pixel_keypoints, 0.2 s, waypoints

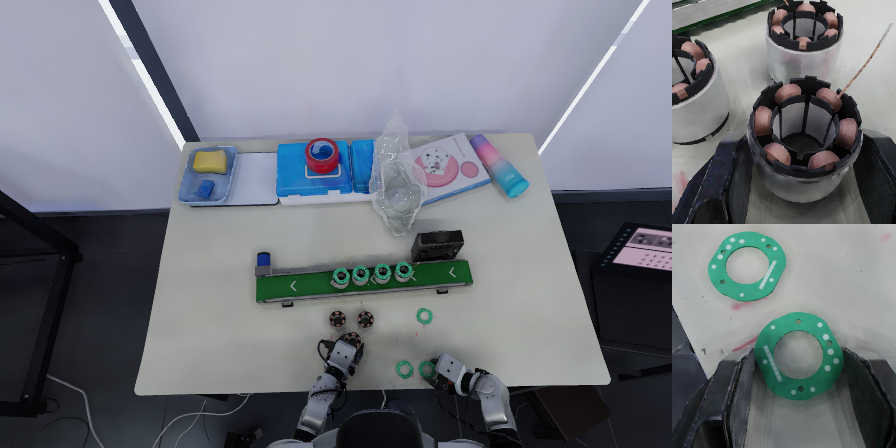R 240 372 1012, -62 2 78, 49 -78 40, 42. L 44 308 1042, 45 -50 74, 87 42 -24, 44. Camera 1084, -2 -46 -89

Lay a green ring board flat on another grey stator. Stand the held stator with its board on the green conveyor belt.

R638738480591731484600702480 L496727481526681484508666482
